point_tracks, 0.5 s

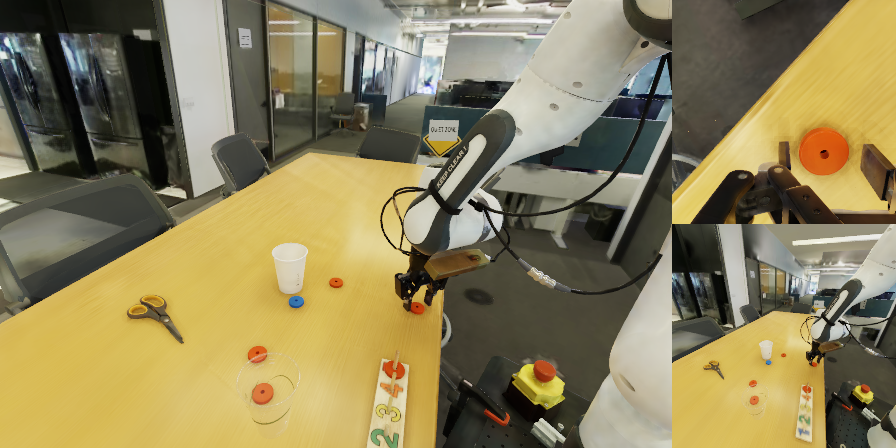R 199 194 795, -4 90 44, -92 13 -36, 53. Camera 532, 4 -90 -44
0: (425.6, 261.9, 0.743)
1: (429.9, 300.4, 0.808)
2: (404.8, 307.0, 0.782)

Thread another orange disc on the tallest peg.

0: (424.7, 264.5, 0.746)
1: (429.2, 302.7, 0.812)
2: (404.2, 309.5, 0.785)
